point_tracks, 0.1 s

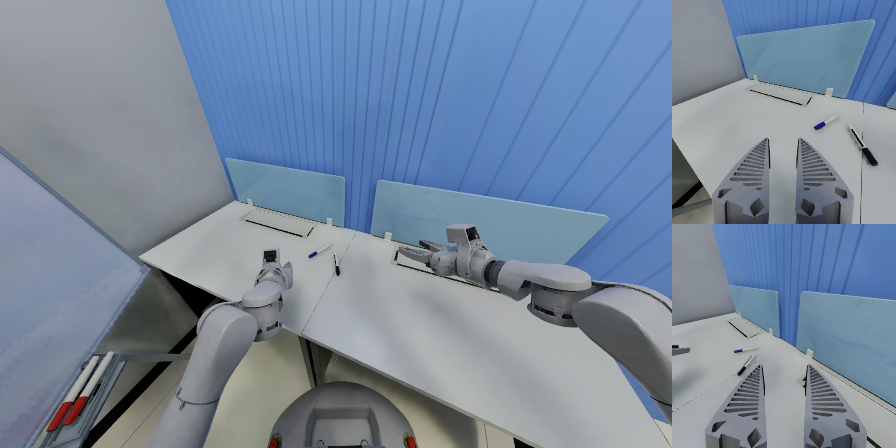R 251 75 634, -34 -11 93, 92 -23 31, 75. L -204 151 704, -18 -4 98, 98 -6 18, 49. Base. Camera 664, 0 -81 -59
0: (444.5, 256.6, 0.522)
1: (400.9, 250.8, 0.619)
2: (424.0, 243.0, 0.649)
10: (275.8, 275.8, 0.586)
11: (289.7, 264.7, 0.710)
12: (269.9, 266.6, 0.697)
base: (0.000, 0.000, 0.000)

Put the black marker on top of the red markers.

0: (444.6, 256.6, 0.522)
1: (400.7, 250.9, 0.619)
2: (424.1, 242.9, 0.649)
10: (284.4, 275.3, 0.596)
11: (296.9, 264.6, 0.720)
12: (277.5, 266.3, 0.708)
